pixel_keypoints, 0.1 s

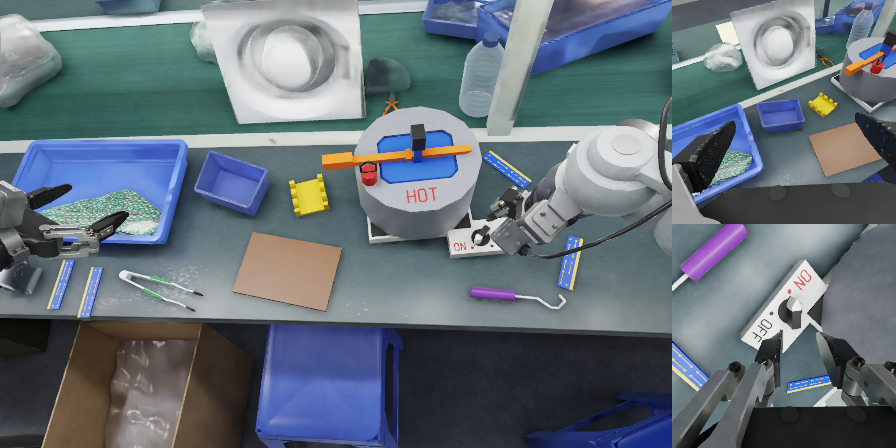R 277 2 807, -9 17 98, -72 -69 5, 34. L -324 -33 646, 44 -43 79, 88 36 -30, 100. Camera 850, -12 -44 -89

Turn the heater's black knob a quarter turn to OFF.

R693482505670516504649488504
